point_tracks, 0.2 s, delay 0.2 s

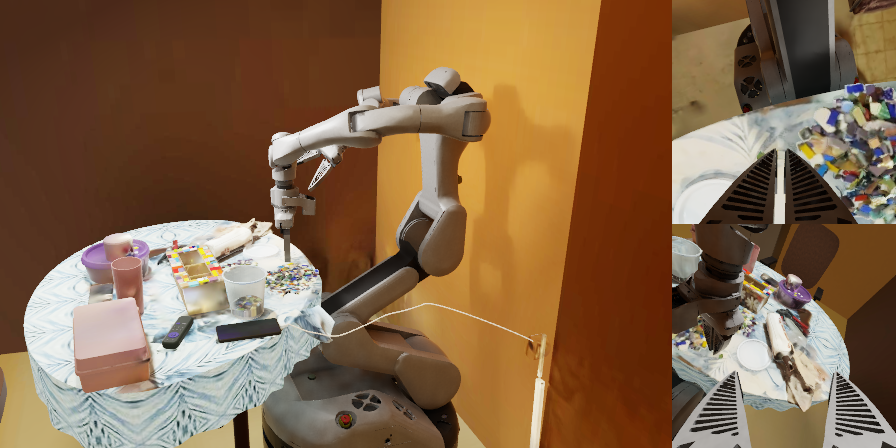R -123 -160 2112, -74 67 -4, -59 -63 50, 119. L -157 108 2001, 0 94 34, 8 34 -94, 9. Camera 802, 0 -94 -34
0: (326.0, 153.7, 2.117)
1: (311.7, 189.3, 2.077)
2: (288.7, 165.4, 2.147)
10: (286.4, 222.4, 1.960)
11: (287.6, 259.0, 1.988)
12: (287.5, 255.5, 2.015)

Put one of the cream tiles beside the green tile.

10: (285.9, 222.4, 1.957)
11: (286.9, 258.9, 1.986)
12: (286.9, 255.8, 2.010)
